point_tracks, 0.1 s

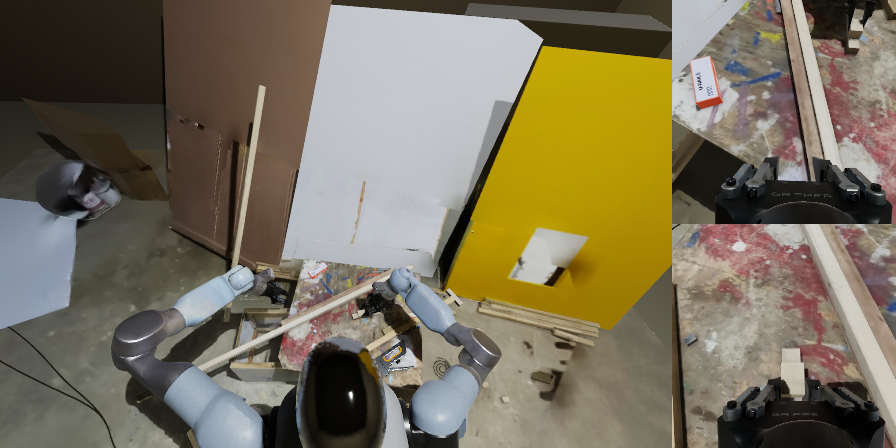R 123 418 1252, -49 66 58, -22 -73 65, 24. L -212 337 1197, 47 46 75, 31 71 -63, 36. Camera 1250, 0 -67 -75
0: (376.8, 300.4, 1.183)
1: (363.4, 317.4, 1.238)
2: (360.8, 308.5, 1.266)
10: (271.3, 291.7, 1.106)
11: (290.0, 304.5, 1.179)
12: (287.6, 293.5, 1.214)

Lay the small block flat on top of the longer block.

0: (376.8, 300.8, 1.184)
1: (362.8, 315.3, 1.247)
2: (361.6, 311.2, 1.260)
10: (271.3, 291.7, 1.107)
11: (290.0, 304.6, 1.179)
12: (287.6, 293.4, 1.215)
